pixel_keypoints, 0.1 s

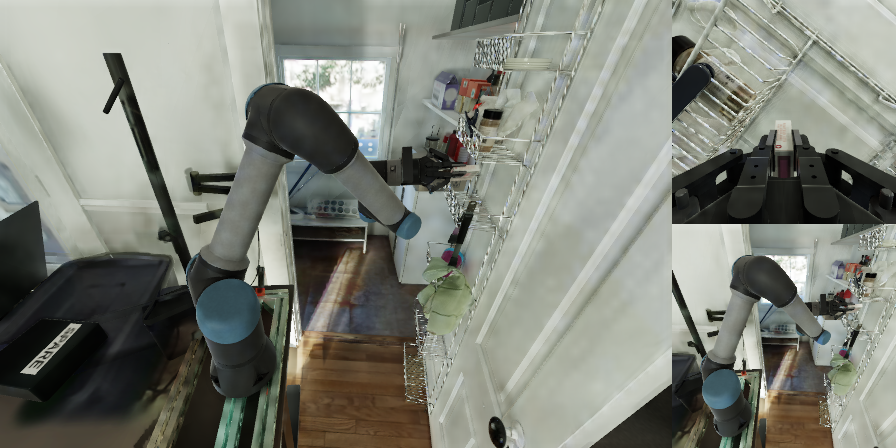R 339 -150 748, 99 -2 -16, 0 99 -11, 13. Camera 650, 2 -84 -54

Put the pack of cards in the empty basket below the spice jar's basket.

R583424499628415498627426500
